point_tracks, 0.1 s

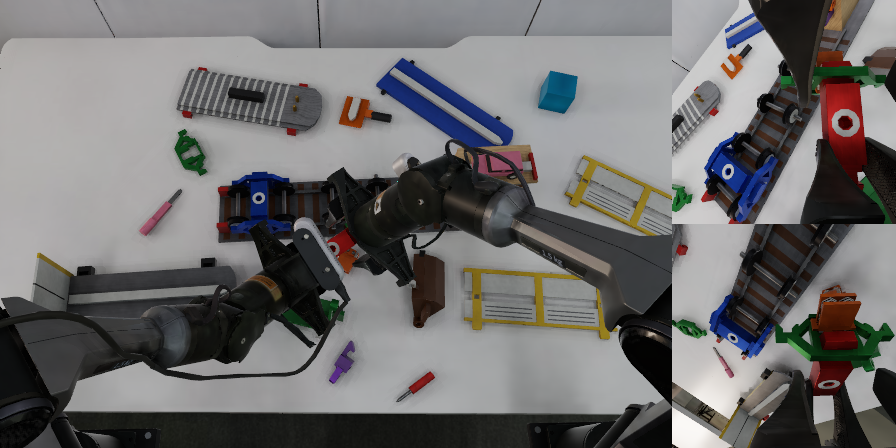R 18 22 747, -39 26 88, 56 83 0, 58. L -26 49 765, 44 -29 85, 55 83 0, 26. Camera 845, -1 -38 -92
0: (391.2, 216.1, 0.642)
1: (333.3, 216.3, 0.747)
2: (364.9, 263.5, 0.748)
10: (271.5, 293.1, 0.663)
11: (326.5, 272.5, 0.765)
12: (308.4, 245.2, 0.765)

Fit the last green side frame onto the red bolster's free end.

0: (387.5, 217.9, 0.649)
1: (329.9, 218.0, 0.754)
2: (360.9, 264.8, 0.754)
10: (271.4, 292.9, 0.663)
11: (321.3, 264.6, 0.765)
12: (313.5, 252.8, 0.765)
